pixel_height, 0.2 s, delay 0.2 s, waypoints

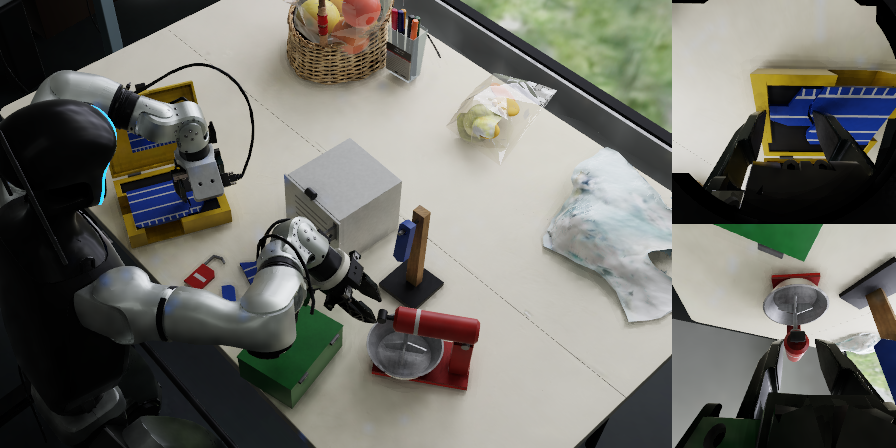R 58 1079 753, 63 76 -13, 19 0 98, 35. L -228 1152 1042, 0 100 1, -94 0 -34, 54. Camera 1200, 0 76 65, 100 0 0

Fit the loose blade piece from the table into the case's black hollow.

R373307121500499500501 L206191071502521499499
